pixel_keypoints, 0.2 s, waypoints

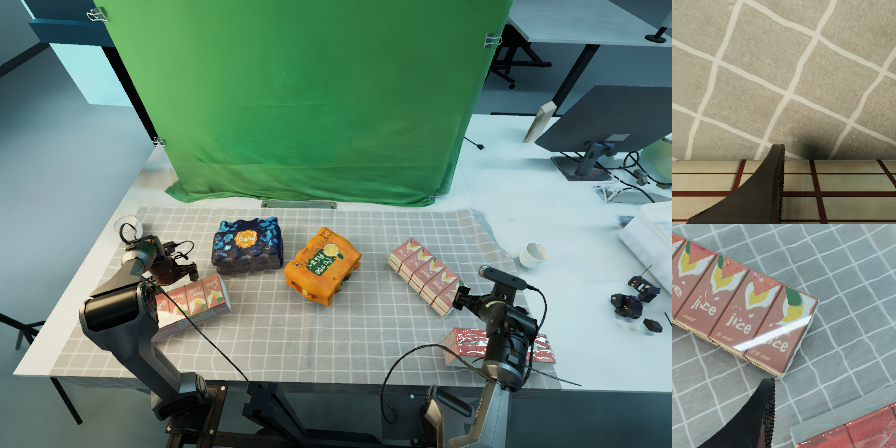R 360 195 732, 25 9 96, 91 33 -26, 97. L -476 190 911, -4 60 80, 91 -31 28, 88. Camera 890, 3 -62 -78

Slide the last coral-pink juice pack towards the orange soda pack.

R659633500621604501673634499 L331574491368595488326612491
